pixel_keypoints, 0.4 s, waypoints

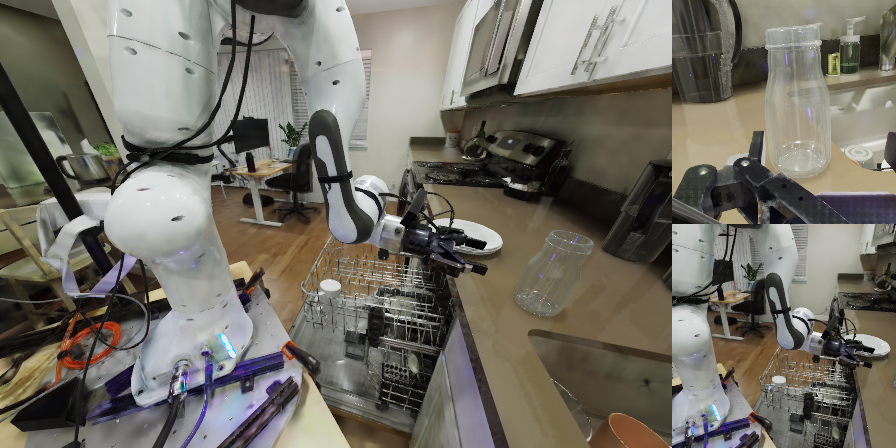R 317 71 446, 88 24 -42, -48 47 -74, 82. Camera 357, 0 -89 -45

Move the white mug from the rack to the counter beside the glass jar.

R543484630593508575571536659
